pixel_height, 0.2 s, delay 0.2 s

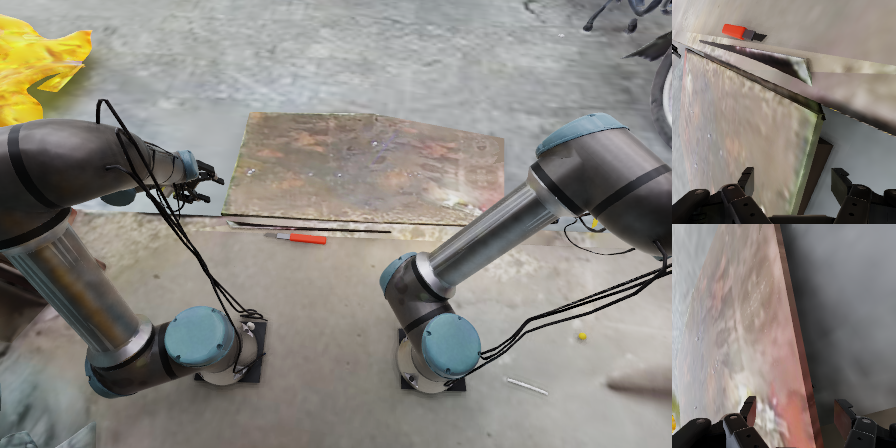R 590 965 591, -65 71 27, 49 66 -57, 75. L -362 910 609, 68 73 8, -65 65 -38, 75. Camera 1133, 1 88 48, 100 -1 0

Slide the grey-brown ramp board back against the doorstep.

R546191278500500500499 L192170334500500500499
